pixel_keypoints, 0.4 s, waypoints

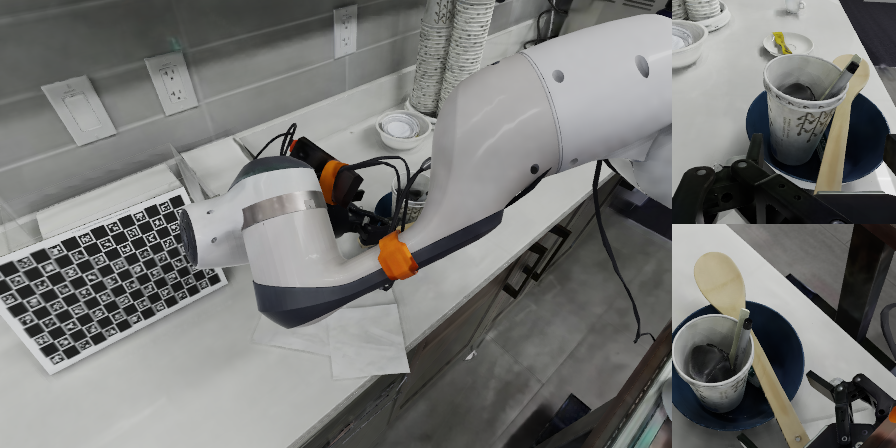R 78 -29 643, 72 -13 68, 63 54 -56, 88. Camera 587, -1 -68 -73

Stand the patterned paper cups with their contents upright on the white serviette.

R489488518517453515559494516
